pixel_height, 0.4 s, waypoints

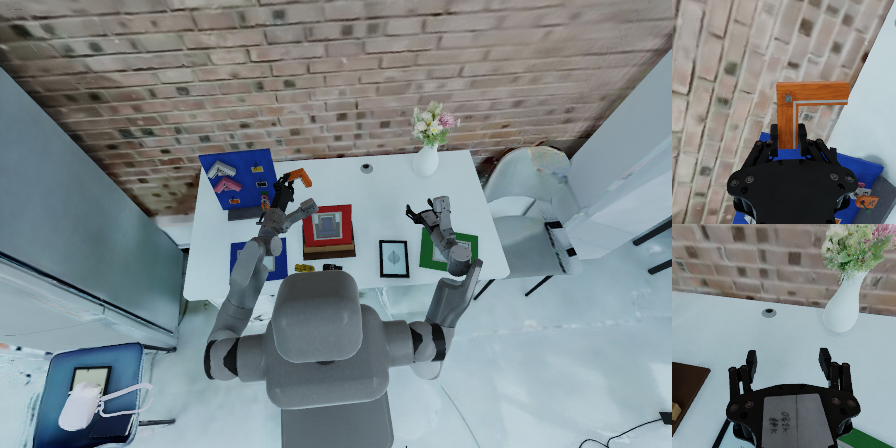R 271 1000 607, -28 28 92, 96 -1 29, 70. L -167 925 663, 20 8 98, 36 92 -15, 22. Camera 1220, -1 88 47, 100 1 0

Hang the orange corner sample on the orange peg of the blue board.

L257196205499492480478
